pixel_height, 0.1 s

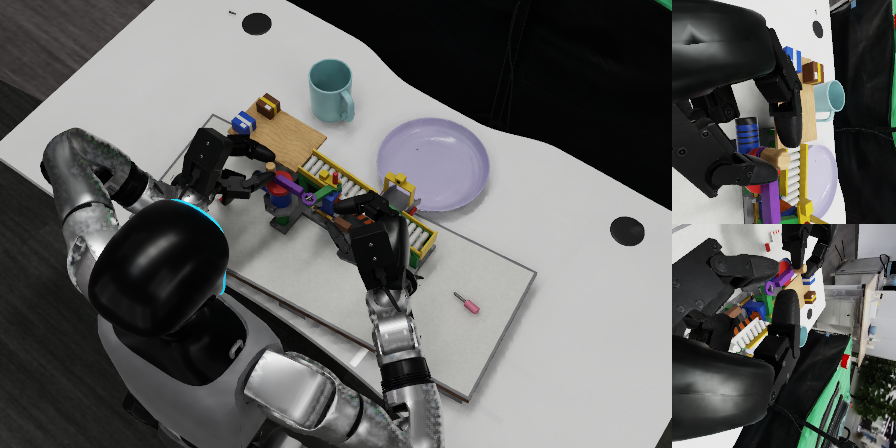R 0 1125 667, -87 9 48, 46 -19 87, 15, tips -9 73 130, -6 97 127, -48 45 62. L -99 1195 796, 95 31 7, 8 -4 -100, 22, tips 6 -74 130, 7 -99 129, -40 -46 63. Camera 1383, 0 86 50, 100 0 0

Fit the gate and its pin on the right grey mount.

R349226243498501498505t500500500i500500500 L265170191500501500506t500499500i500500500
